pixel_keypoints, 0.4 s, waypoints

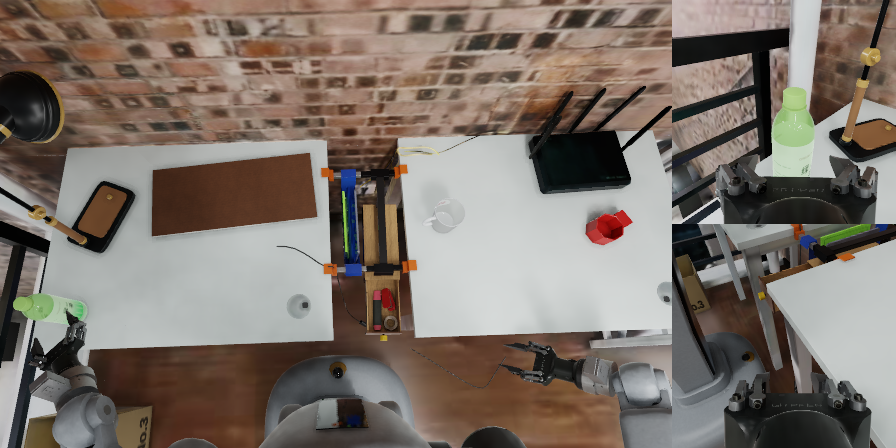R 441 344 1073, -67 1 74, 40 -84 37, 50. L -668 238 966, -64 -47 60, 70 -68 21, 85. Camera 1148, 0 -31 -95

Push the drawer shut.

R699735528646722511659688521 L230702500238625501198678499
